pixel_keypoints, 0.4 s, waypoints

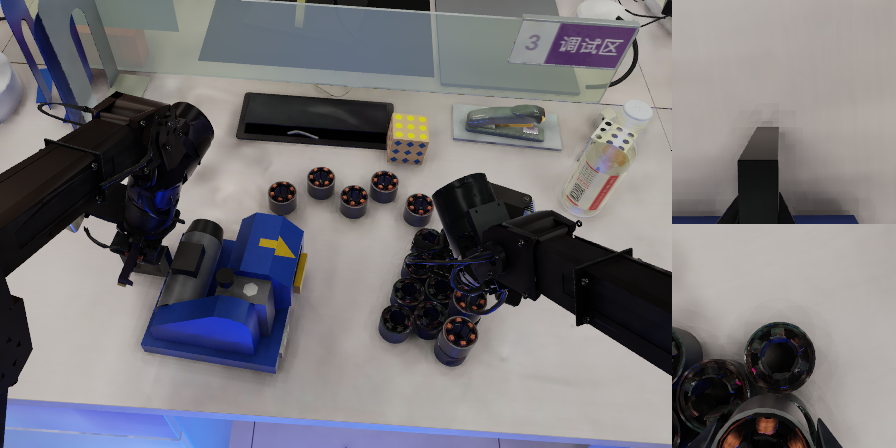R 183 60 763, 16 12 98, 92 33 -19, 45. L -254 36 764, -36 50 79, 16 -80 57, 14. Camera 715, 4 -58 -82

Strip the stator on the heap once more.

R645563504610557504665586502 L324475500321539495316558506
